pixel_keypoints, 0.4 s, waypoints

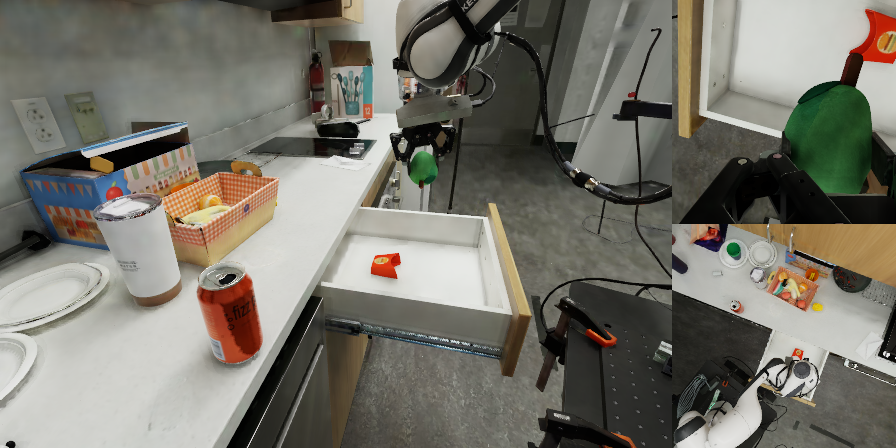R 203 -128 772, 17 80 58, -98 12 13, 59. Camera 543, -4 -89 -46

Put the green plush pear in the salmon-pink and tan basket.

R527278383531364421515369390
